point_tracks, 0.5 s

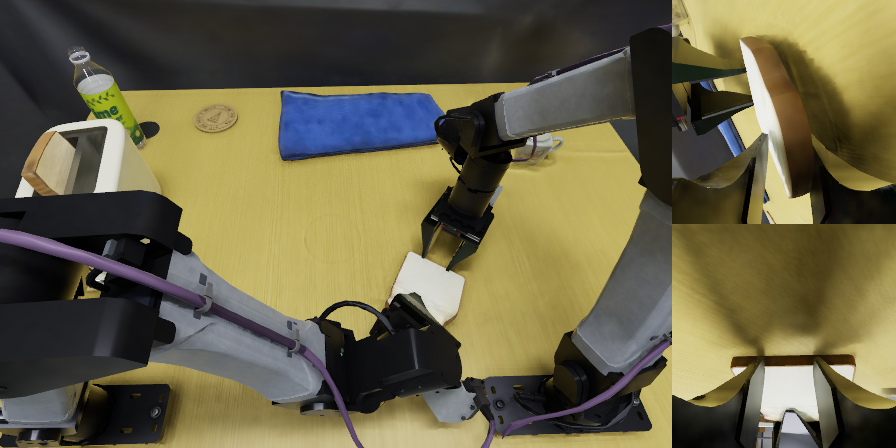R 175 56 624, -12 71 69, 82 46 -33, 39. L 115 128 554, 61 -12 78, -37 83 42, 29. Camera 557, 0 -58 -82
0: (464.7, 203.9, 0.541)
1: (423.1, 248.3, 0.634)
2: (455.0, 265.6, 0.614)
10: (370.0, 338.2, 0.460)
11: (405.1, 320.6, 0.564)
12: (420.1, 296.7, 0.544)

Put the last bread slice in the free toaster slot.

0: (476.5, 181.5, 0.511)
1: (430.9, 231.7, 0.603)
2: (465.1, 249.4, 0.584)
10: (373.9, 328.1, 0.441)
11: (418.3, 304.6, 0.535)
12: (425.4, 290.8, 0.524)
